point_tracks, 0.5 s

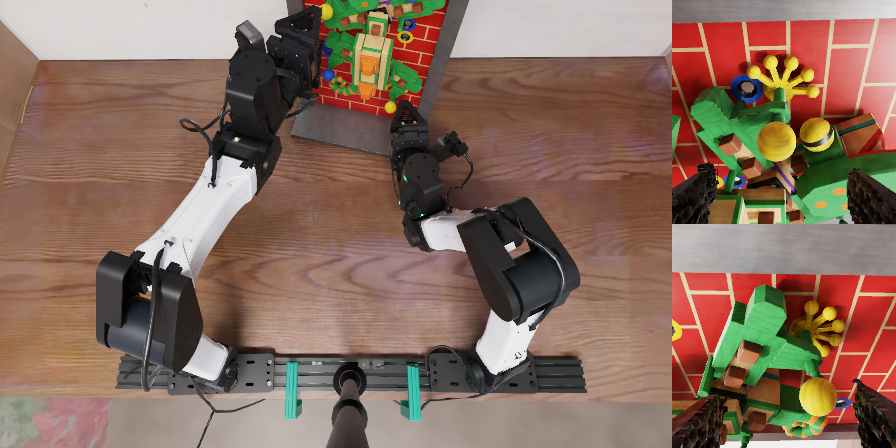R 136 -212 824, -5 -92 38, 8 37 92, 62. L -33 -305 654, 41 -86 30, 2 -32 -95, 61. Camera 873, -1 -34 -94
0: (411.6, 169.7, 0.779)
1: (406.2, 103.4, 0.786)
2: (403.2, 128.7, 0.862)
10: (280.3, 88.2, 0.618)
11: (313.9, 9.0, 0.616)
12: (315.4, 48.5, 0.692)

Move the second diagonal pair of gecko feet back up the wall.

0: (404.7, 174.1, 0.788)
1: (395.4, 109.8, 0.801)
2: (394.3, 135.4, 0.876)
10: (280.3, 88.2, 0.618)
11: (313.8, 8.7, 0.615)
12: (315.4, 48.8, 0.693)
